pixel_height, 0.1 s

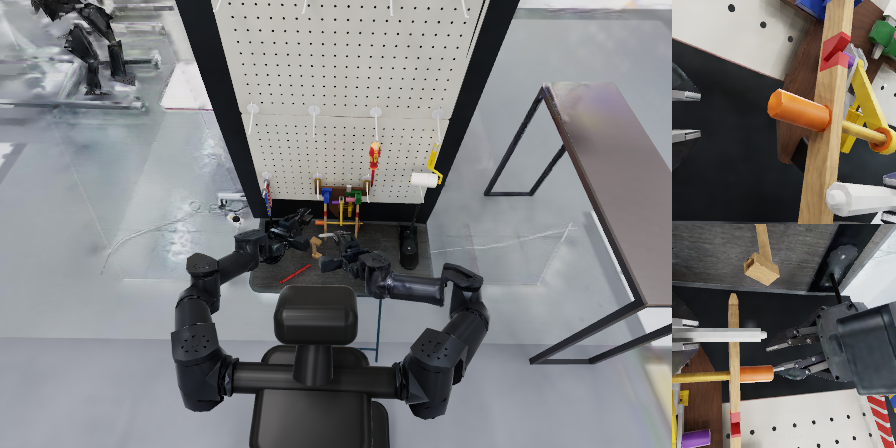R 14 1135 706, -38 40 83, 2 -90 44, 11. L -105 1156 817, 60 13 79, 24 91 -34, 23. Camera 1369, 0 83 55, 100 -1 0

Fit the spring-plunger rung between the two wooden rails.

R340235232502500500489 L307214213500500500499
